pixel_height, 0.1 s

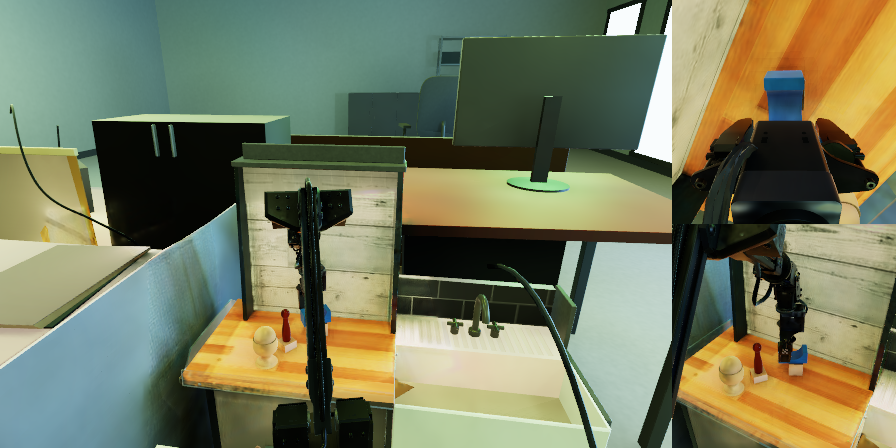R -58 454 725, 0 100 2, 34 2 -94, 55. Camera 605, 0 34 94, 100 0 0

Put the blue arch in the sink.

R309317140499500499501
